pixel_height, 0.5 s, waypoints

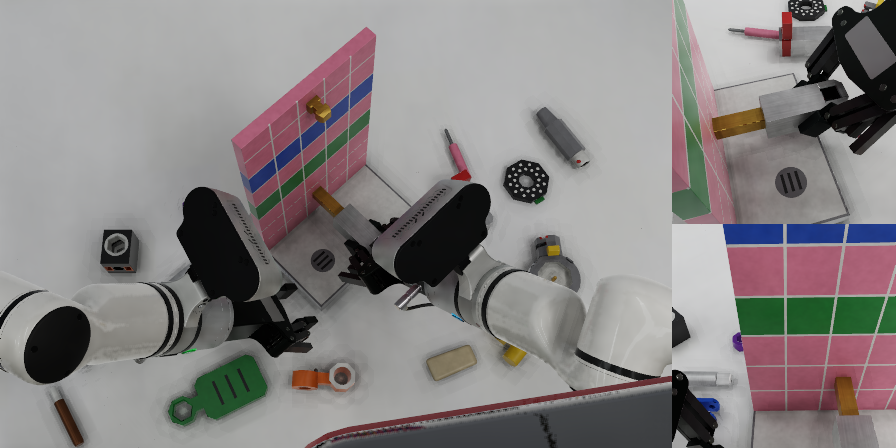R 33 771 277, -49 71 50, 71 0 70, 24. L -43 782 209, 49 83 27, 52 -3 -85, 33. Camera 831, 0 93 36, 100 0 0

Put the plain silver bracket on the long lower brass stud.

R364236061500500500476 L293308049500500500501
